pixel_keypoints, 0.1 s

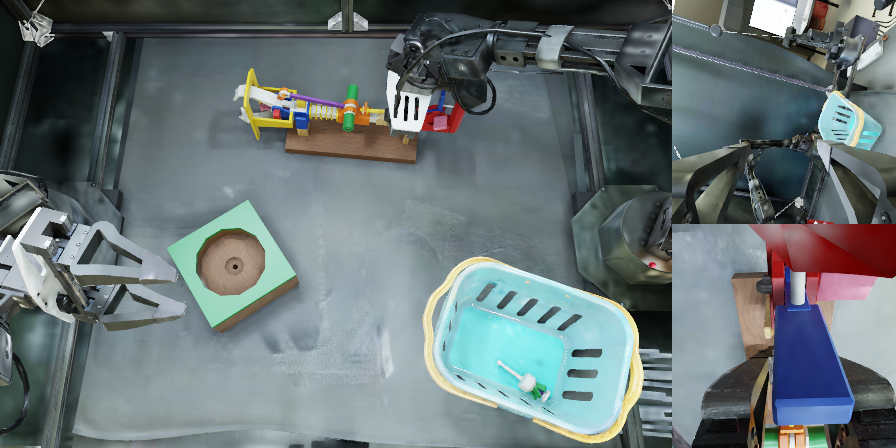R 99 -174 893, -3 31 95, -12 94 -31, 19. L -151 63 487, 96 27 -3, -13 54 83, 60. Camera 862, -2 -32 -95

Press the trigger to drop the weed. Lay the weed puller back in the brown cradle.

R570284500560336497558353503 L216560504345640513336583505
